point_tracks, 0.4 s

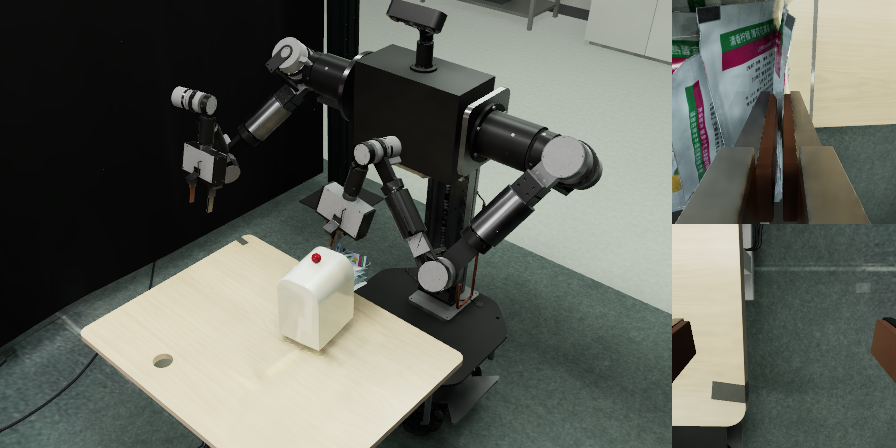R -392 -61 2167, -15 92 37, -74 -35 57, 74. L -11 63 1948, -27 79 55, -75 -53 40, 2. Camera 1321, 0 -83 -56
0: (203.8, 163.8, 2.122)
1: (211.0, 208.5, 2.140)
2: (190.3, 197.6, 2.193)
10: (344.5, 211.4, 1.882)
11: (328.5, 246.0, 1.952)
12: (334.9, 250.7, 1.943)

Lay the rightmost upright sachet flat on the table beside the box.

10: (348.0, 199.4, 1.863)
11: (332.1, 235.0, 1.933)
12: (337.9, 239.2, 1.925)
